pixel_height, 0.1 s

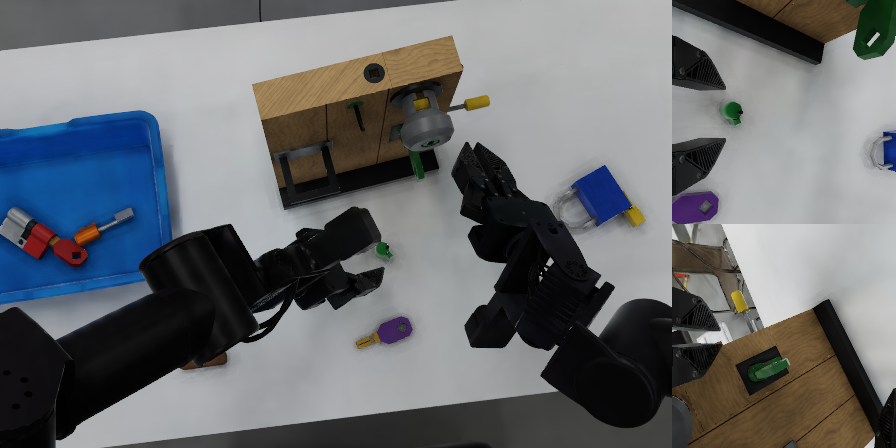R 165 971 299, -22 56 80, -93 -36 0, 11. L 40 1123 203, 51 82 27, 46 0 -89, 44. Camera 1178, 0 98 22, 100 0 0

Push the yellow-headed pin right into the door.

R488149212497511516489 L364258053500500500499
